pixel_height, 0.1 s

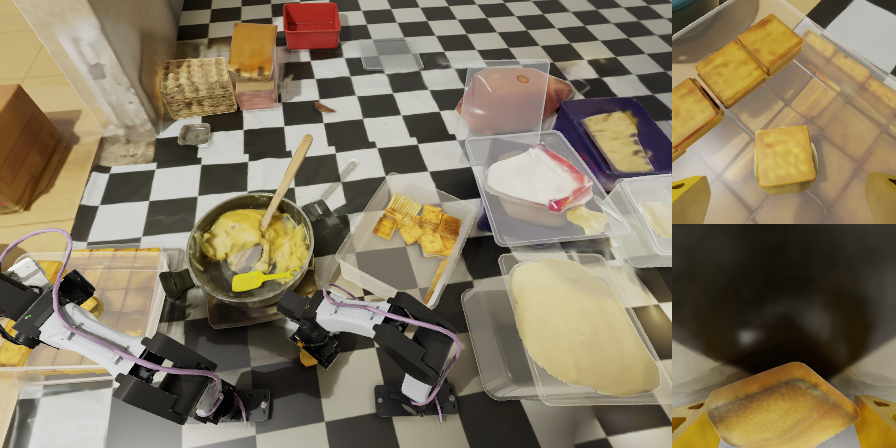R -46 952 225, -11 98 -17, 78 -2 -62, 65. L -594 726 287, -54 69 49, 67 0 74, 76. Camera 967, 1 83 55, 100 -1 0

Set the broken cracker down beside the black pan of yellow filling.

R313352016499499503498 L057296240500500500501
